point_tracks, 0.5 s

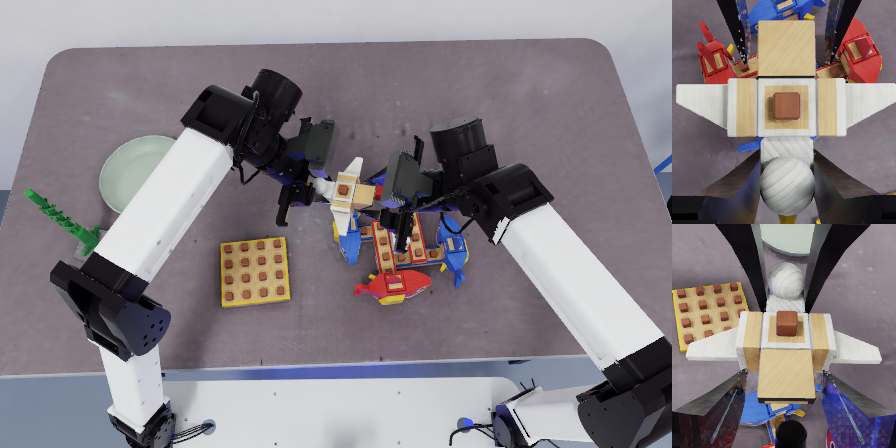R 50 -42 712, -72 2 69, 21 -94 25, 46. L -19 -53 730, 54 34 77, -21 94 -26, 28. Camera 866, 1 -41 -91
0: (436.0, 191.7, 0.629)
1: (364.2, 217.2, 0.703)
2: (372.4, 177.7, 0.720)
10: (275.4, 157.0, 0.638)
11: (320.7, 204.8, 0.724)
12: (327.3, 177.1, 0.737)

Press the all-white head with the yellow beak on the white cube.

0: (464.8, 190.3, 0.599)
1: (386.6, 216.8, 0.674)
2: (394.7, 175.6, 0.690)
10: (227.3, 153.2, 0.707)
11: (271.8, 186.9, 0.805)
12: (272.4, 176.5, 0.812)
